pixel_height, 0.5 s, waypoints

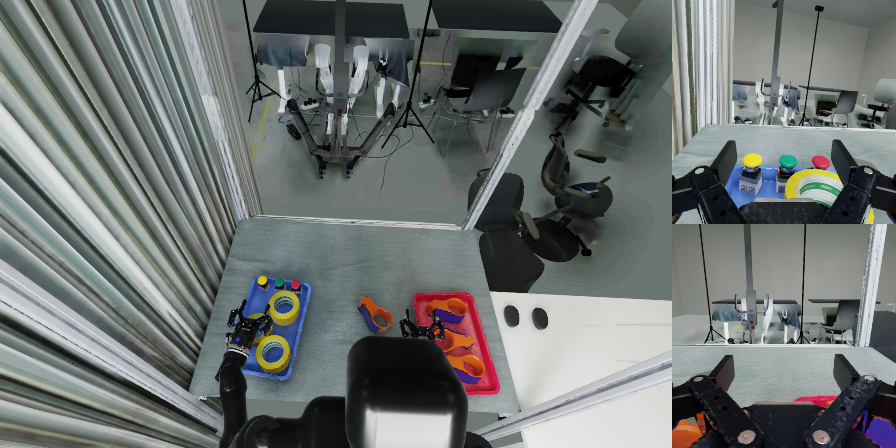R 321 1126 509, 5 -3 100, 100 -1 -5, 88. L -259 1114 528, 23 -9 97, 97 -11 -24, 88. Camera 1284, 1 78 62, 100 -2 0

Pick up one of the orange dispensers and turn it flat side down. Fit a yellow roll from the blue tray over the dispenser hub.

R406307178515460509429 L270300188508543511454
